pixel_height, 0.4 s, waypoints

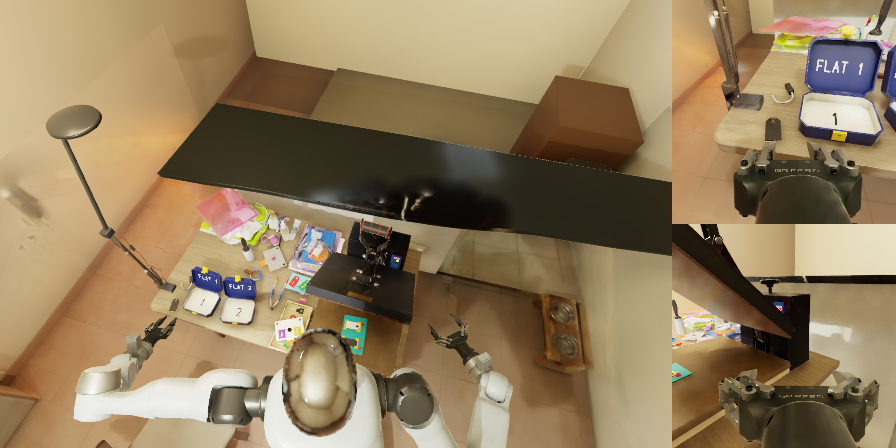R 423 1266 415, -39 26 88, 91 1 41, 102. L -704 1406 458, 10 58 81, 99 0 -12, 45. Camera 1455, 1 83 56, 100 -1 0

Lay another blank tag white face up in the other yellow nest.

L165318045500493500501
